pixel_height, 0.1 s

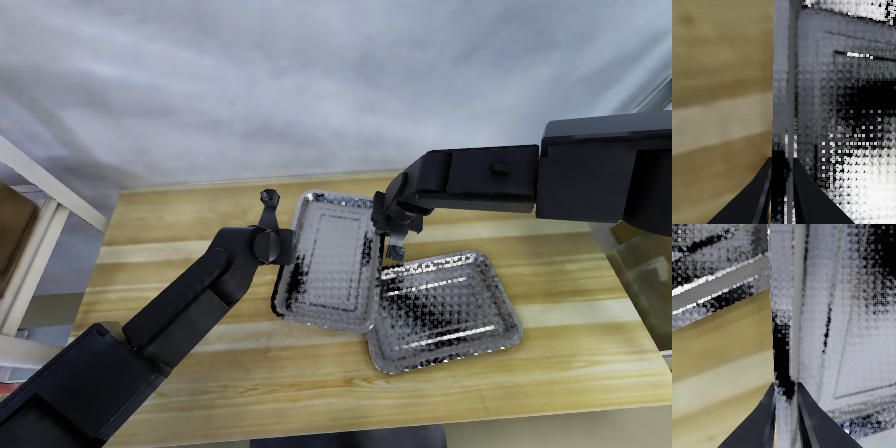R 95 578 314, -25 97 4, -95 -25 16, 16. L -107 576 274, 29 87 39, 96 -24 -17, 15. Base. Camera 647, -1 87 50, 100 1 0

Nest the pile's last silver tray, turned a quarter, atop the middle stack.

R390237068500508501484 L296247071500509500485 B500500500
